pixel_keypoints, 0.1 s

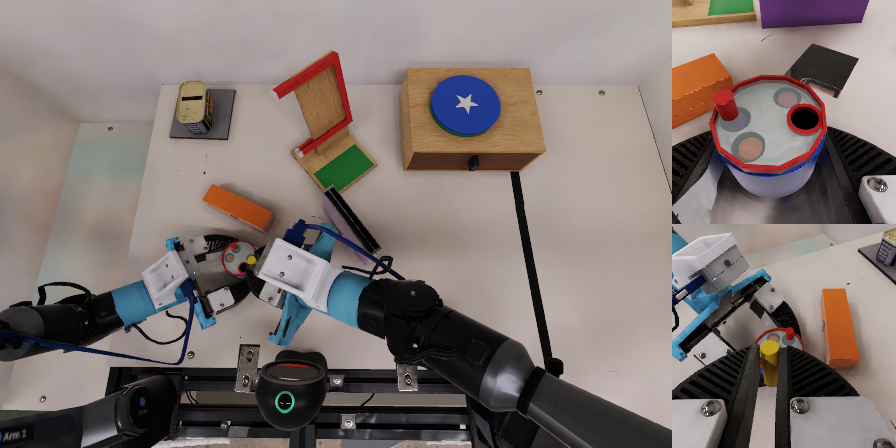R -114 60 454, -80 -15 58, 38 -88 29, 12. L -177 72 569, 76 -28 59, 50 83 -25, 64. Camera 585, -1 -28 -96

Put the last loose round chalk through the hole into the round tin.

R470587537409571537414552527 L338598505414584511398536506
